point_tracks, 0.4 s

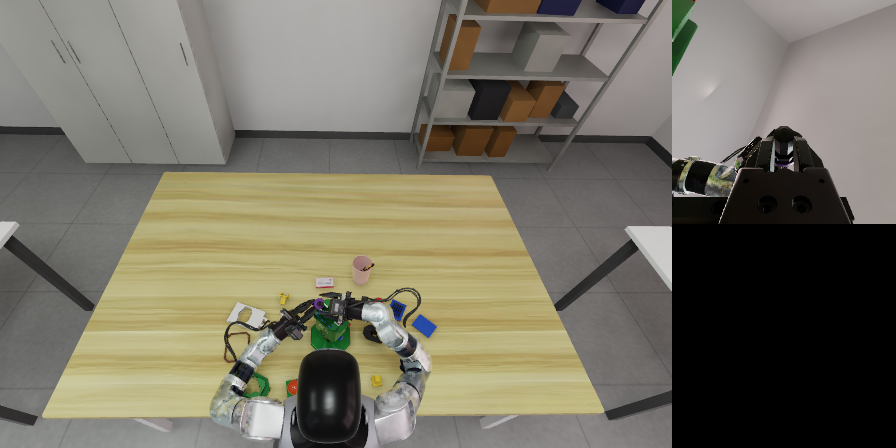R -40 220 897, -88 -4 48, -15 97 -19, 37. L -63 228 919, 78 -62 0, -59 -74 -32, 15. Camera 1116, 3 -65 -76
0: (361.3, 310.7, 0.840)
1: (323.3, 293.0, 0.903)
2: (320.1, 313.8, 0.892)
10: (280.7, 330.8, 0.919)
11: (310.1, 300.4, 0.913)
12: (317.6, 308.6, 0.925)

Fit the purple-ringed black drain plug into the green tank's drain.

0: (363.5, 311.0, 0.837)
1: (325.1, 293.5, 0.900)
2: (322.0, 314.1, 0.889)
10: (280.6, 330.6, 0.919)
11: (311.7, 301.9, 0.917)
12: (315.9, 306.6, 0.923)
